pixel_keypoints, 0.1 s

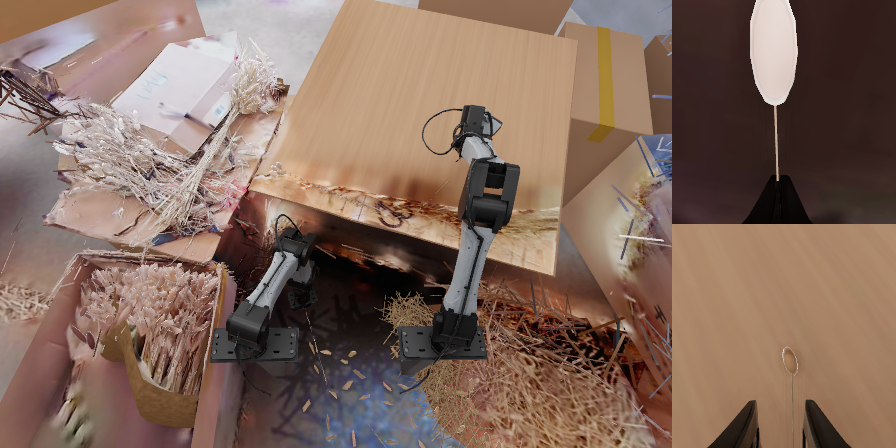R 435 -238 1169, 47 -12 88, 72 63 -30, 24. L -125 316 1463, -1 52 86, 95 -26 17, 1. Camera 1455, 1 -47 -88

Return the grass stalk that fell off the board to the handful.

R632383500631380501645394499 L466593476470608479468609480
